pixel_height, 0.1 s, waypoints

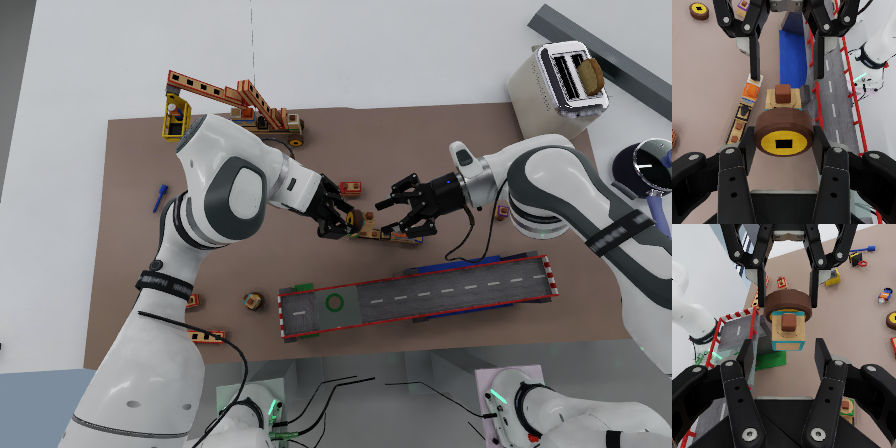R 105 634 162, -88 40 -26, -12 34 93, 58. L 36 632 158, 68 71 -18, 11 -34 -94, 51. Camera 934, 1 97 23, 100 -1 0

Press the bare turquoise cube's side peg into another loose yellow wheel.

R376220291499500499501 L350220301499500500460
